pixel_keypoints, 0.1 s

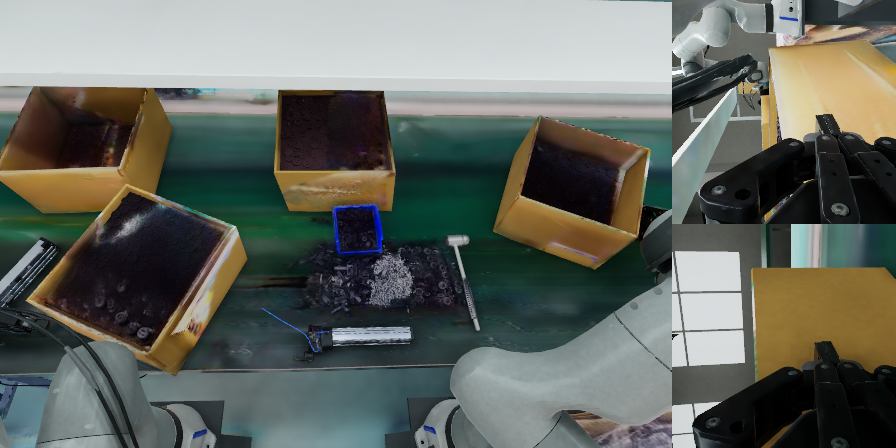R 796 -53 1005, 6 -80 60, -4 60 80, 0. L -603 208 783, 98 17 7, -14 48 86, 0. Camera 942, 3 -50 -87

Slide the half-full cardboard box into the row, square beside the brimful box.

R807513508789453505782464511 L150638500210652497207650503
